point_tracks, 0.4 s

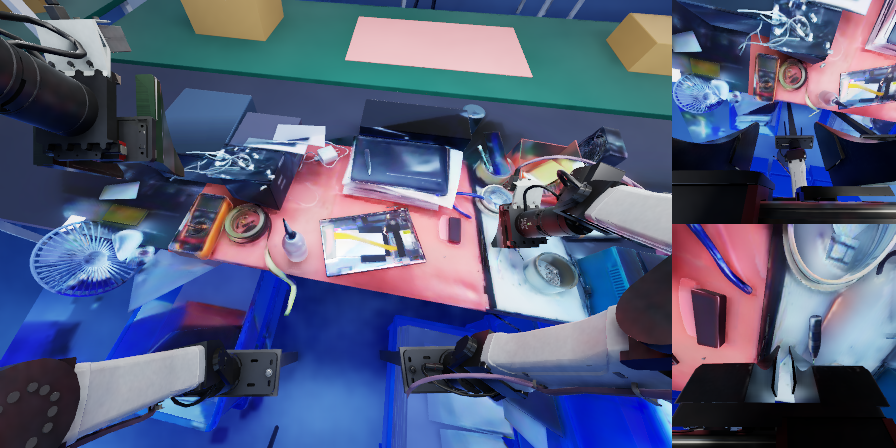R 411 45 568, -2 10 99, 100 -4 2, 13. L -273 -81 321, 0 2 100, 100 -2 0, 87. Camera 542, -1 -48 -88
0: (543.1, 240.6, 0.449)
1: (492.3, 242.2, 0.568)
2: (505.3, 241.7, 0.569)
10: (30.7, 130.6, 0.201)
11: (182.3, 166.2, 0.321)
12: (107.6, 167.9, 0.322)

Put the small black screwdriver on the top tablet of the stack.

0: (573.6, 227.0, 0.425)
1: (509.1, 232.6, 0.543)
2: (530.1, 230.1, 0.546)
10: (30.6, 130.6, 0.201)
11: (182.2, 166.2, 0.321)
12: (107.5, 167.8, 0.321)
